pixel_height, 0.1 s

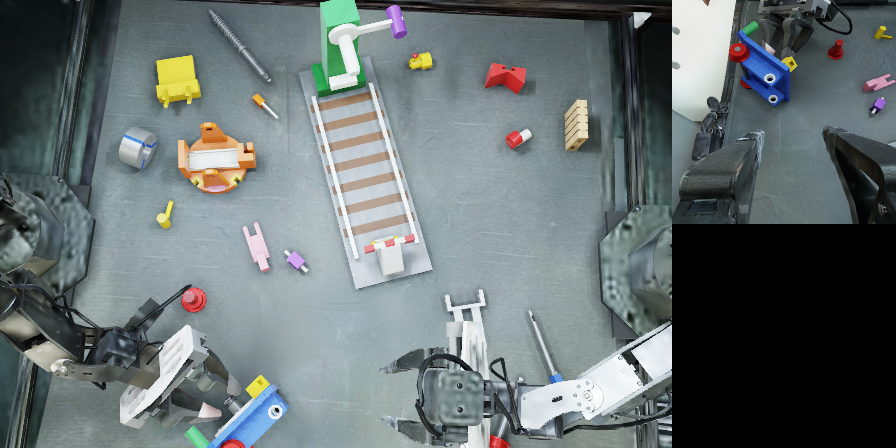R 64 748 -5, -83 56 3, 2 -1 100, 44. L -141 891 -14, 71 66 -24, -65 49 -59, 40. Camera 948, 1 97 25, 100 -1 0

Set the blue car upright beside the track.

R390395200500500500501 L226401059499500499499
